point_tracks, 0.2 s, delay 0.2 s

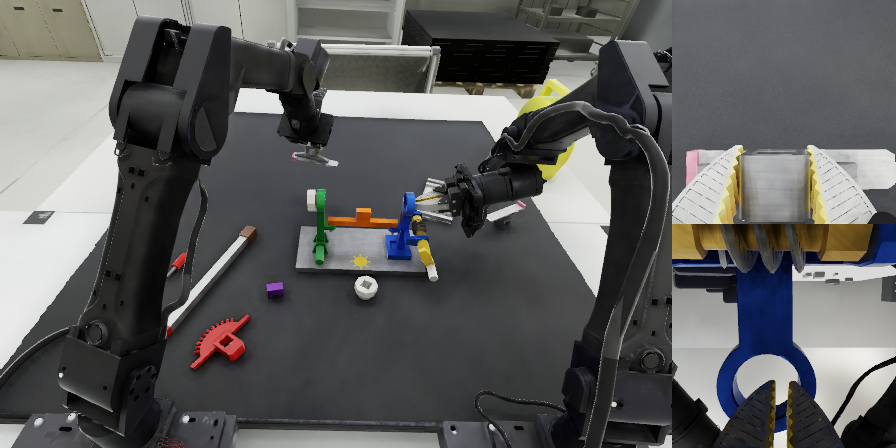R 153 -37 640, -97 20 15, 2 66 -75, 4. L -53 -175 789, 8 26 96, 96 24 -14, 26. Camera 522, 4 -76 -65
0: (490.2, 189.6, 0.622)
1: (420.0, 199.7, 0.649)
2: (422.6, 207.7, 0.631)
10: (303.1, 115.3, 0.674)
11: (322.1, 147.3, 0.786)
12: (302.5, 143.1, 0.793)

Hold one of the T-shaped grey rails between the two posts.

0: (519.5, 136.4, 0.552)
1: (437.1, 142.6, 0.590)
2: (445.0, 168.8, 0.562)
10: (311.4, 82.9, 0.561)
11: (335.3, 113.0, 0.675)
12: (325.2, 113.5, 0.680)
